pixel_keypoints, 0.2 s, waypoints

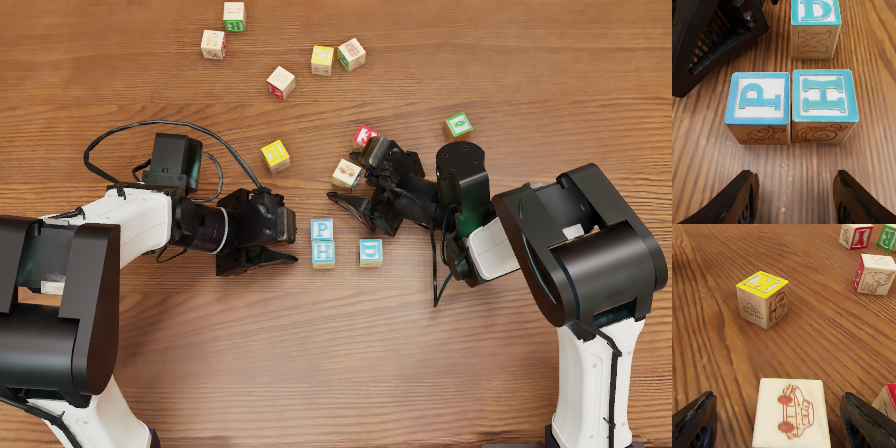R 15 -63 937, -84 -30 45, 45 -85 27, 61. L -64 27 907, 79 17 59, 3 95 -31, 33. Camera 893, 0 -31 -95

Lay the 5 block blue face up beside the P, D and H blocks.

R590468501499468503526392505 L372508500452557501452506499
